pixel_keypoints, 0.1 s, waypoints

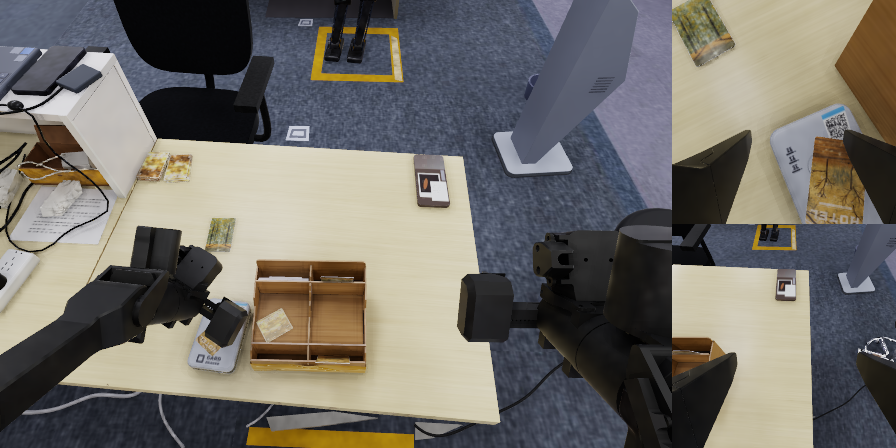R 214 64 433, 2 -25 97, 100 1 -2, 86. L -217 133 681, 19 15 97, 86 45 -24, 67. Camera 696, 0 -57 -82

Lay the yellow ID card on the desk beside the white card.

R756670500642583500737585500 L332640452394671445360625461
